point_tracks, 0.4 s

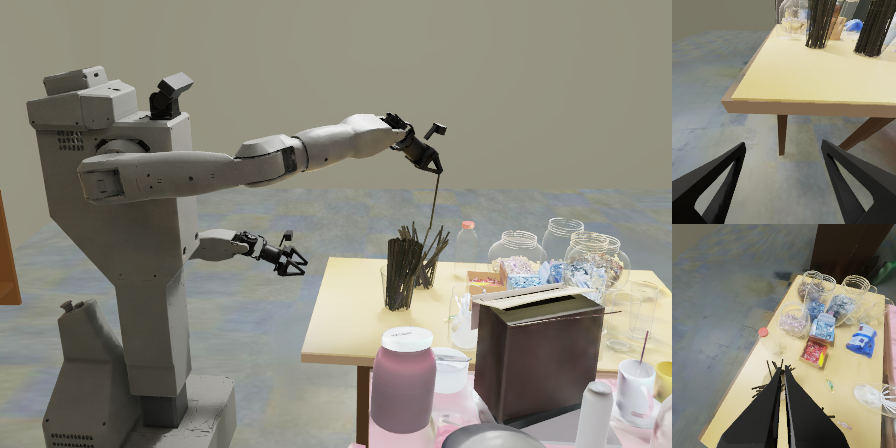R 303 -159 1863, 71 52 48, 32 36 -88, 5. L -114 150 2173, 92 39 5, -8 32 -94, 89. Base. Camera 881, 0 -94 -34
0: (411.8, 146.8, 1.806)
1: (436.4, 169.0, 1.873)
2: (440.3, 171.4, 1.852)
10: (270.8, 254.1, 2.167)
11: (300.8, 273.7, 2.121)
12: (305.0, 261.4, 2.225)
base: (0.000, 0.000, 0.000)

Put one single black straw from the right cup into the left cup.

0: (411.1, 162.1, 1.822)
1: (435.8, 183.6, 1.888)
2: (439.2, 185.9, 1.869)
10: (270.8, 254.1, 2.167)
11: (300.9, 273.7, 2.121)
12: (305.1, 261.4, 2.225)
base: (0.000, 0.000, 0.002)
